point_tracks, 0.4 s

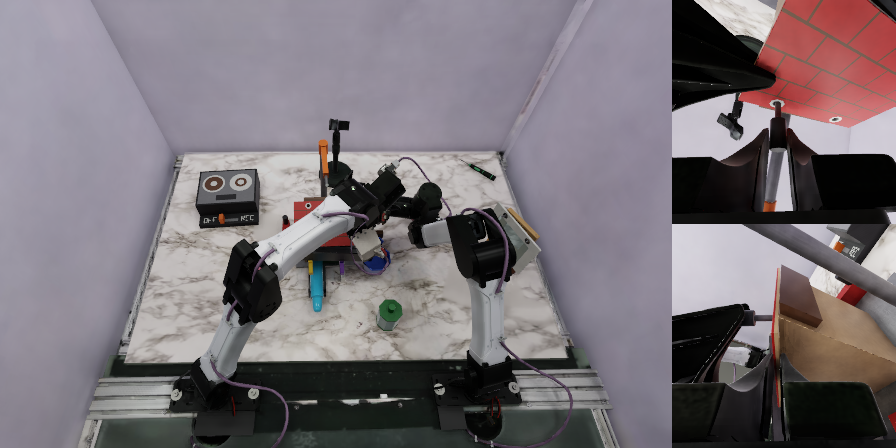R 47 -27 976, -99 -13 -3, -5 14 99, 5. L 14 -53 936, -14 -2 99, -86 51 -11, 15. Camera 954, 2 -56 -83
0: (399.0, 220.0, 0.979)
1: (354.5, 213.1, 0.963)
2: (353.6, 214.6, 0.988)
10: (349.8, 201.0, 0.817)
11: (335.5, 206.6, 0.934)
12: (347.5, 199.6, 0.938)

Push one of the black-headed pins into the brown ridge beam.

0: (399.1, 220.1, 0.979)
1: (354.4, 213.3, 0.966)
2: (353.7, 214.6, 0.986)
10: (349.7, 202.2, 0.833)
11: (338.3, 206.0, 0.950)
12: (345.0, 202.1, 0.953)
